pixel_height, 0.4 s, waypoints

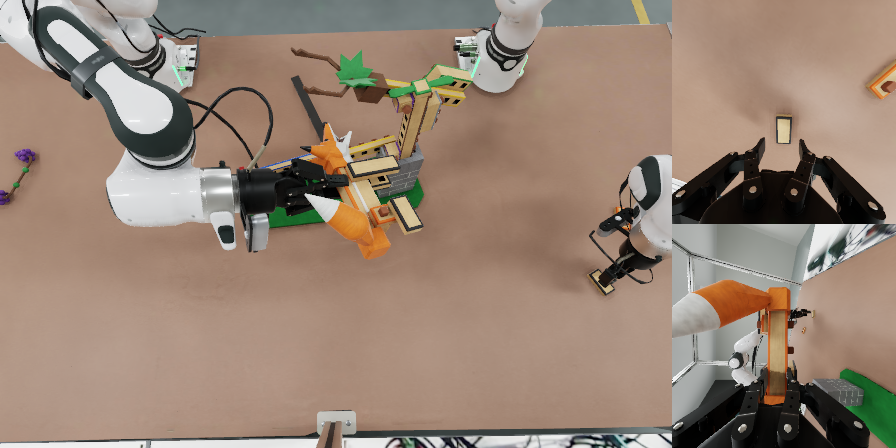R -7 632 300, 95 25 17, -21 96 -21, 31. L 666 984 216, 10 97 -20, 87 1 49, 58. Camera 1046, -2 94 34, 100 2 0

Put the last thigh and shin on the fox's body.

R339187413500500500469 L610281044498500497499
